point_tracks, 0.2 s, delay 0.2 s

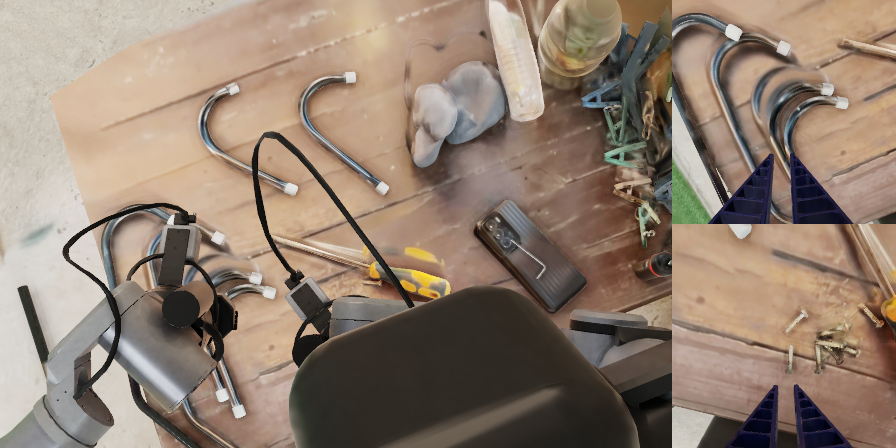R 18 168 1126, -8 8 99, 77 -62 11, 15. L -178 107 1077, 1 -7 100, 100 5 -1, 16. Camera 1193, 0 -17 -99
0: (358.8, 355.6, 1.007)
1: (339.0, 357.2, 1.124)
2: (359.3, 340.4, 1.128)
10: (179.4, 324.8, 0.957)
11: (211.7, 307.6, 1.077)
12: (183.9, 306.1, 1.077)

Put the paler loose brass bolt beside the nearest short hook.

0: (359.0, 351.8, 1.022)
1: (339.2, 352.6, 1.140)
2: (360.3, 337.5, 1.143)
10: (179.3, 324.5, 0.957)
11: (211.5, 307.5, 1.077)
12: (184.1, 306.0, 1.077)
